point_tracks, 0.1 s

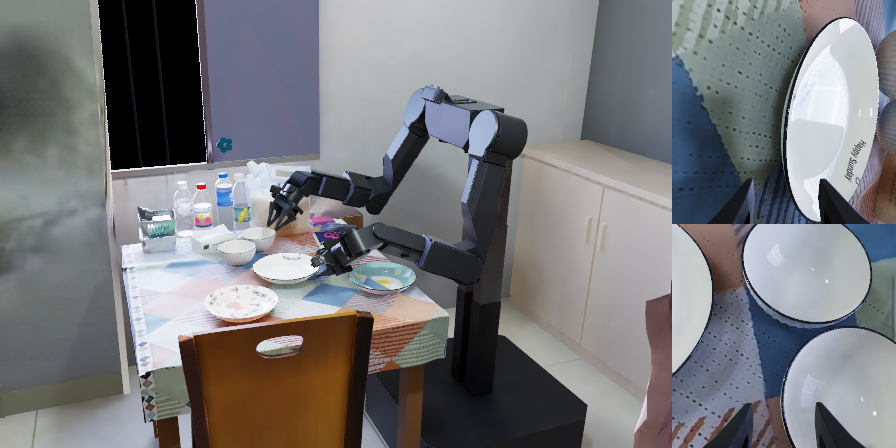R -200 4 2020, -53 83 -16, -75 -38 54, 33. L -53 129 1783, -67 46 59, -43 -88 21, 33. Camera 796, 0 -94 -34
0: (293.8, 194.4, 2.039)
1: (279.3, 228.4, 2.006)
2: (267.8, 222.2, 2.034)
10: (345.9, 251.0, 1.712)
11: (313.4, 261.2, 1.788)
12: (321.2, 278.0, 1.777)

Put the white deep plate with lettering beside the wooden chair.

0: (293.8, 194.4, 2.039)
1: (279.4, 228.4, 2.006)
2: (267.8, 222.1, 2.034)
10: (345.6, 250.4, 1.712)
11: (312.8, 260.2, 1.788)
12: (320.8, 277.4, 1.777)
